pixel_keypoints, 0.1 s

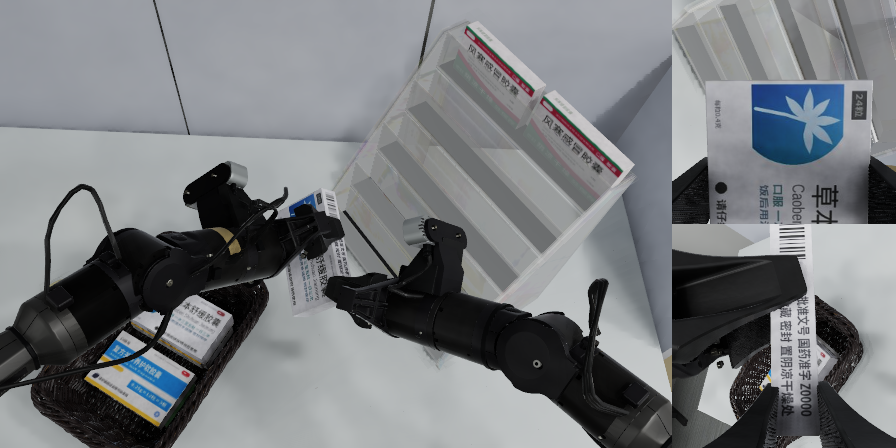R 9 69 657, -73 -16 66, 64 18 75, 21. L -31 19 695, 59 -9 80, 73 -35 -58, 73. Camera 897, 4 -50 -86

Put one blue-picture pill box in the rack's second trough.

R602639500497593503519599497 L397545500502504502446544498
